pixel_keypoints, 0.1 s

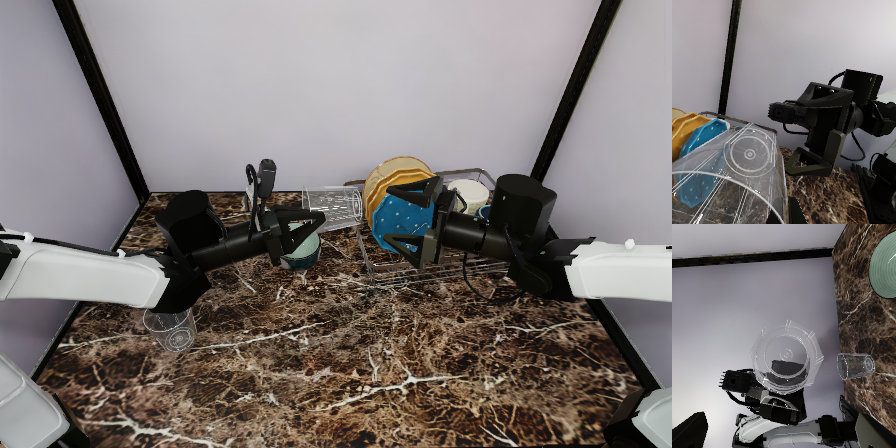R 93 -14 613, -90 -24 36, 2 81 58, 92. L -30 -9 596, 94 -30 17, 28 42 -86, 5. Camera 667, 0 -76 -65

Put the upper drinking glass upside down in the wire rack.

R633510489560436476554523489 L408523493483490487481482480
